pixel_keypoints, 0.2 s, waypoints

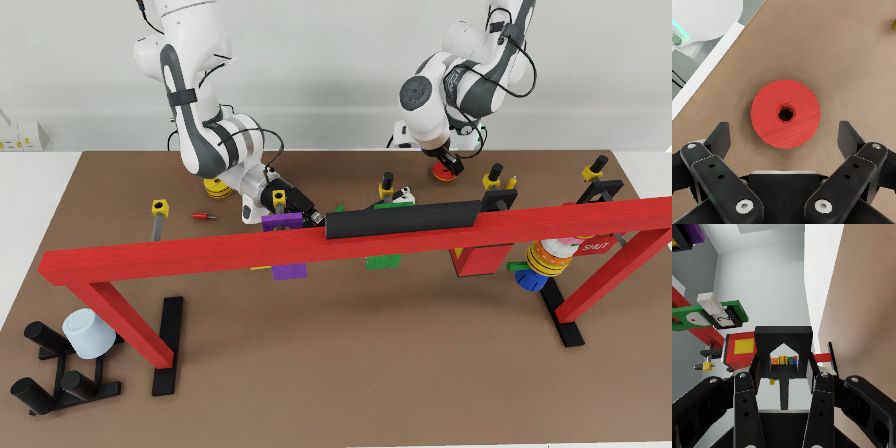R -21 15 861, 75 53 -40, 9 52 85, 46. L 291 -167 1129, 39 28 88, 58 66 -47, 88. Camera 876, 2 -58 -81

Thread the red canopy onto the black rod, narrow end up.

R433462489471501508473512470 L599385516621432515594397514
